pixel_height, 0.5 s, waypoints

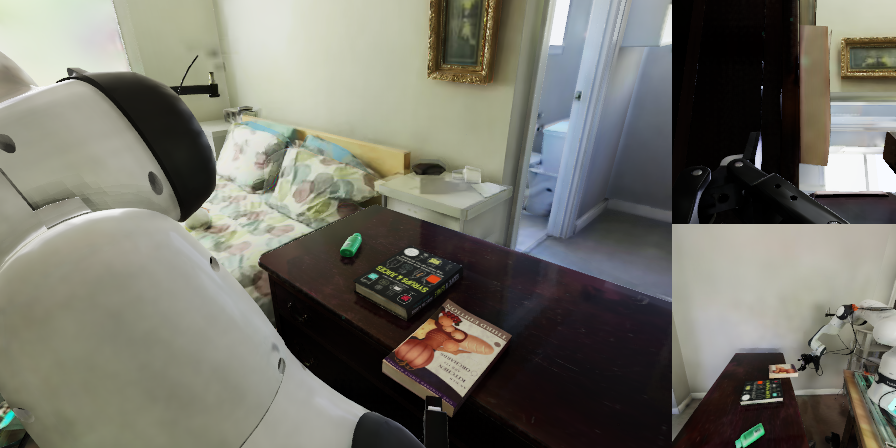R 108 505 381, 20 6 98, 3 -100 6, 88. Camera 520, -2 43 90, 100 6 0

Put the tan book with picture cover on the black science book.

R441425018507501497499
